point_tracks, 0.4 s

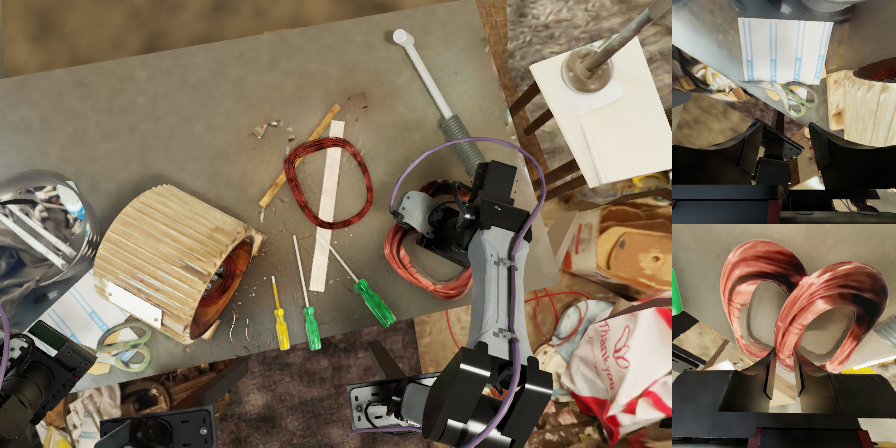R 218 41 869, -16 9 98, 41 -90 15, 26. L -426 233 755, -27 -11 96, 67 -74 10, 73. Camera 923, 0 -14 -99
0: (484.7, 242.9, 0.751)
1: (449.3, 257.4, 0.866)
2: (458.6, 234.8, 0.873)
10: (46.5, 404.9, 0.641)
11: (91.3, 347.1, 0.760)
12: (49.3, 391.8, 0.751)

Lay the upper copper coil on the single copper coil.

0: (489.4, 243.3, 0.717)
1: (455.0, 250.4, 0.834)
2: (459.3, 240.2, 0.836)
10: (46.5, 405.0, 0.641)
11: (91.5, 347.1, 0.760)
12: (49.2, 392.1, 0.751)
